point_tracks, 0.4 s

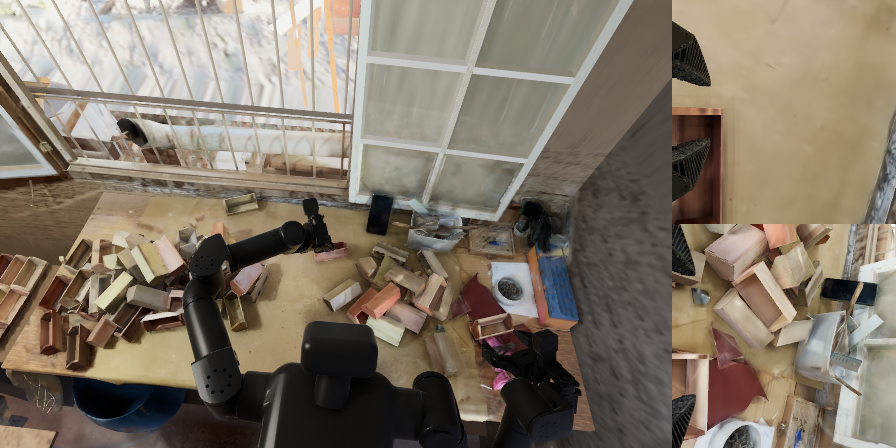R 452 310 1119, -25 -31 92, 96 -20 19, 95. L -78 90 1421, -11 26 96, 97 -20 16, 47. Camera 1272, 3 -57 -82
0: (523.4, 359.1, 1.009)
1: (476.6, 337.8, 1.108)
2: (512.1, 327.7, 1.130)
10: (316.4, 241.7, 1.306)
11: (323.4, 247.0, 1.426)
12: (305.3, 250.8, 1.415)

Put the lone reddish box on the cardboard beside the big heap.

10: (316.3, 242.7, 1.310)
11: (316.8, 249.2, 1.427)
12: (311.5, 250.3, 1.423)
